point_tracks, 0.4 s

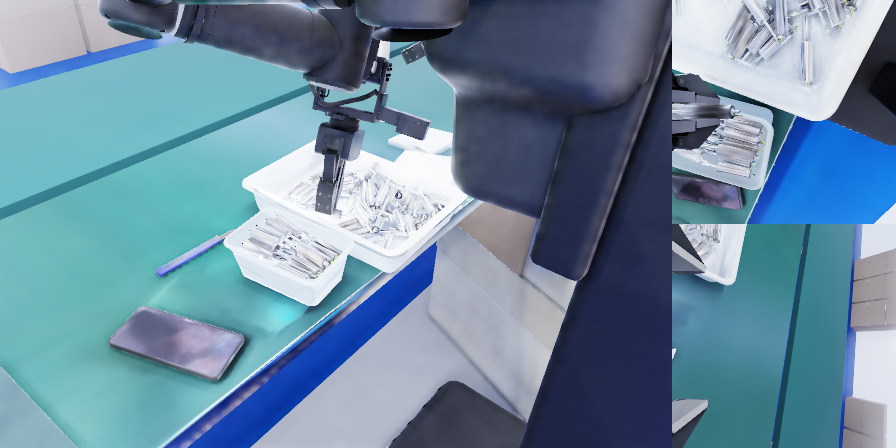R 145 -344 1087, -74 26 61, 43 -52 74, 107. L -14 -34 848, -21 94 26, -26 20 -94, 14. Camera 571, 0 -81 -58
0: (461.1, 23.9, 1.014)
1: (397.3, 62.4, 1.040)
2: (418.2, 44.6, 1.134)
10: (343.5, 126.7, 0.817)
11: (324.0, 204.2, 0.832)
12: (330.0, 200.6, 0.864)

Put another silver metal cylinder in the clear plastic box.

10: (344.5, 140.0, 0.783)
11: (318.6, 216.6, 0.811)
12: (324.4, 214.5, 0.829)
